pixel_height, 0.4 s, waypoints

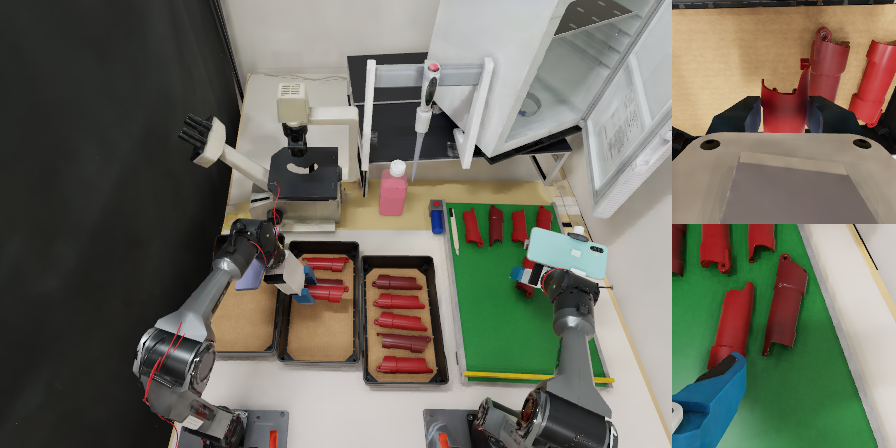R 450 900 432, 24 82 53, 93 -4 -37, 48. L -79 911 413, 24 97 8, 3 -9 100, 34. Camera 1007, -2 83 56, 100 2 0

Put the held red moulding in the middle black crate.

R534277109502506502501 L311292096500501499492
